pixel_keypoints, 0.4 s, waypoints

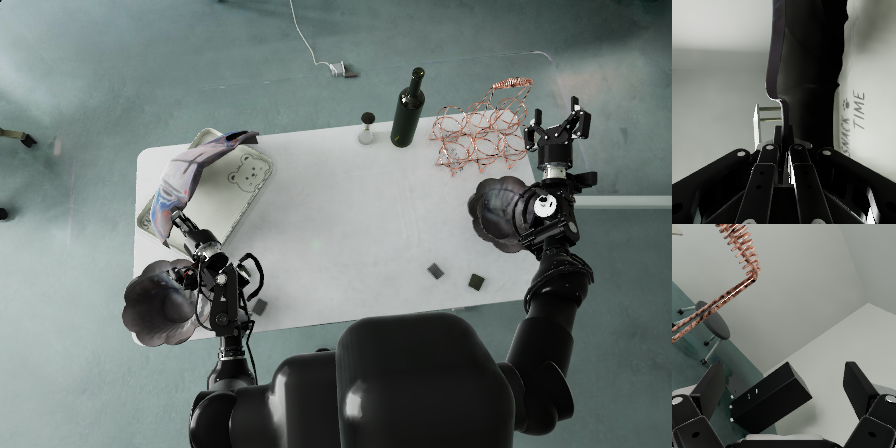R 531 -291 1011, 11 -98 17, 53 -9 -84, 87. L -408 -31 1071, -64 -62 46, 21 44 87, 7. Camera 1166, -1 -31 -95

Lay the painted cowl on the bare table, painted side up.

L371528481353478475349474480
